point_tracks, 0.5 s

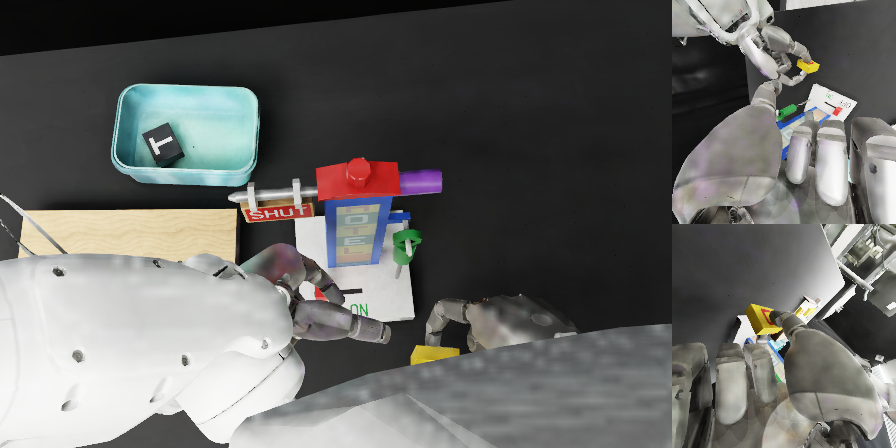R 102 141 794, -57 35 74, -5 88 -46, 13, tips -41 -85 194, -41 -105 195, -24 -79 96, -4 -83 91, 16 -88 80. L 15 88 673, 64 42 64, -55 -33 77, 60, tips -51 60 200, -50 131 200, -25 76 99, -5 79 94, 14 82 84. Camera 871, 0 -31 -95
0: (518.4, 329.3, 0.705)
1: (432.7, 342.6, 0.802)
2: (433.0, 373.2, 0.786)
3: (-0.041, -0.085, 0.194)
4: (-0.041, -0.105, 0.195)
5: (-0.024, -0.079, 0.096)
6: (-0.004, -0.083, 0.091)
7: (0.016, -0.088, 0.080)
10: (257.9, 270.4, 0.597)
11: (329.0, 303.8, 0.704)
12: (379.4, 341.8, 0.643)
13: (-0.051, 0.060, 0.200)
14: (-0.050, 0.131, 0.200)
15: (-0.025, 0.076, 0.099)
16: (-0.005, 0.079, 0.094)
17: (0.014, 0.082, 0.084)

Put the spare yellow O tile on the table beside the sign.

0: (518.6, 339.3, 0.706)
1: (436.8, 346.0, 0.806)
2: (437.1, 373.2, 0.795)
10: (258.0, 270.4, 0.597)
11: (328.4, 303.4, 0.705)
12: (380.3, 342.5, 0.642)
13: (-0.051, 0.061, 0.200)
14: (-0.050, 0.130, 0.200)
